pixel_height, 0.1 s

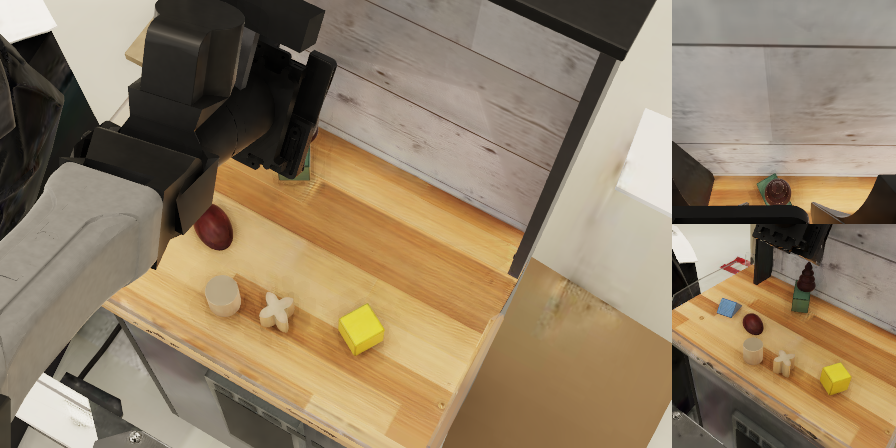R -46 730 433, 41 57 71, 87 -1 -50, 54. Camera 841, 0 91 41, 100 0 0

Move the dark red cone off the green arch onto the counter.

R290099110507501498499
